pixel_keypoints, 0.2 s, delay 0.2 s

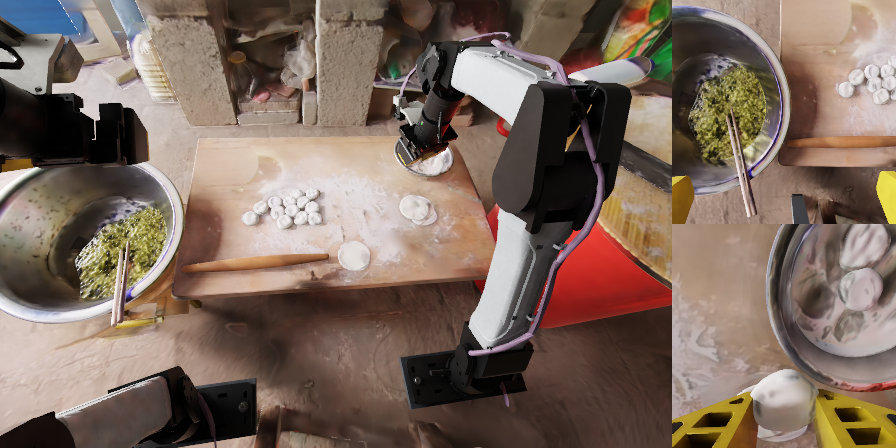R 179 -147 691, -6 42 90, 92 -33 22, 26. L -288 -81 356, -11 7 99, 99 -9 12, 94. Camera 601, 7 -50 -86

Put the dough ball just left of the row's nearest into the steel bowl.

R613344550585404542599396542 L149327500307391501196400499
